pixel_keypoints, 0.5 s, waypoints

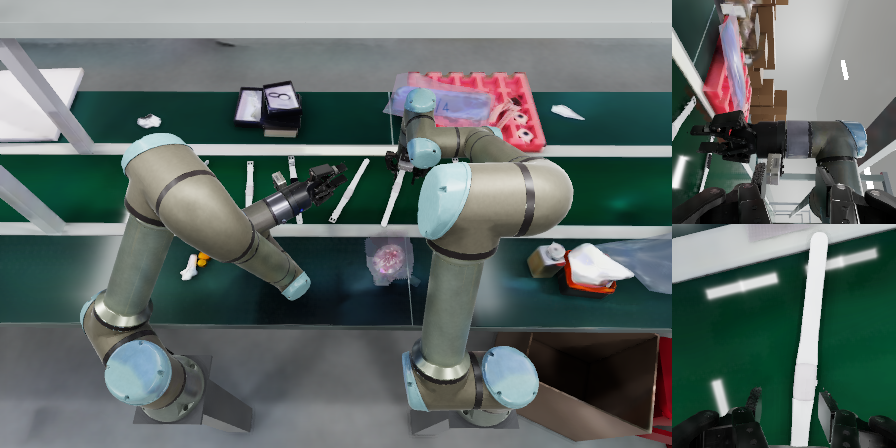R 214 -145 1276, 1 52 86, -96 -24 15, 50. L 15 -132 1071, 82 -49 29, 0 -51 -86, 44. Camera 1083, -1 -51 -86

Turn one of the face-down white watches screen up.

R565409532572450528548439531 L467457500506411497506437503
